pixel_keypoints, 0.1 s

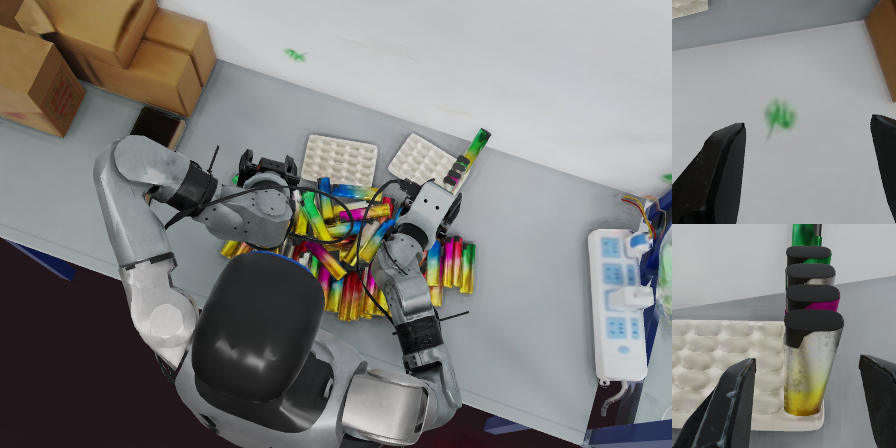R 169 -52 1265, 50 -65 57, 84 52 -14, 42. L -99 -99 1191, -6 -55 83, -95 -23 -21, 49. Camera 1261, 0 -28 -96

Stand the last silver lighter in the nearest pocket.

R568536487587443487620475487 L432463500410390499458408500
